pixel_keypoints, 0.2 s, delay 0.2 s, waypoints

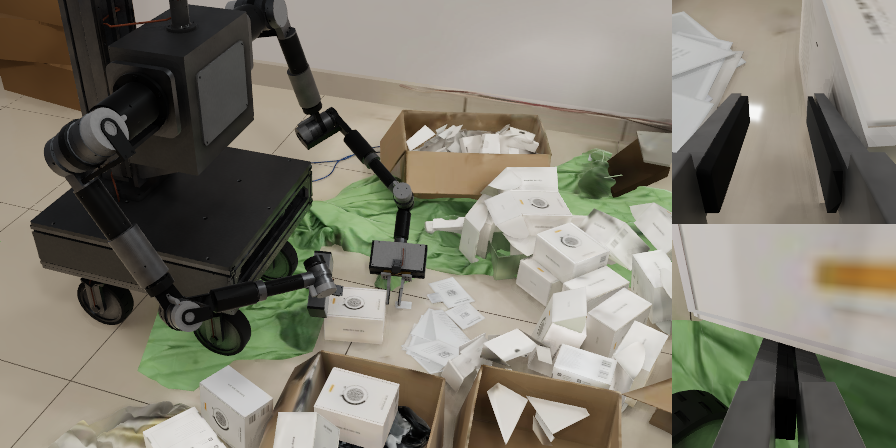R -31 199 2044, 7 37 93, -11 93 -36, 0. L 156 206 2039, -14 91 -39, -98 -8 16, 24. Camera 1387, 0 -83 -56

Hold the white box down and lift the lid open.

R489589499494605498492616498 L567556495552615495571619494
